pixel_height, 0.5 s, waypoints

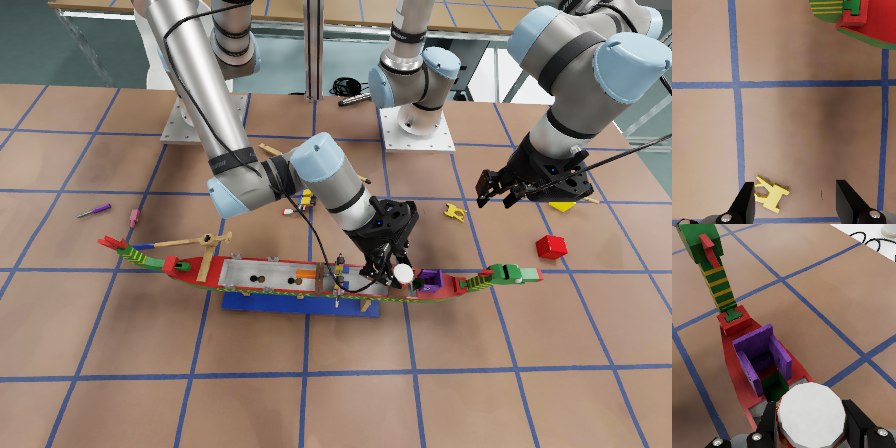R 170 546 198, 59 72 -37, -53 0 -85, 46. L 376 486 346, 0 100 0, -100 0 -3, 56. Camera 706, 6 86 50, 100 -6 0

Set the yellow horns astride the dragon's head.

R402275161501499500460 L493203220500500500501
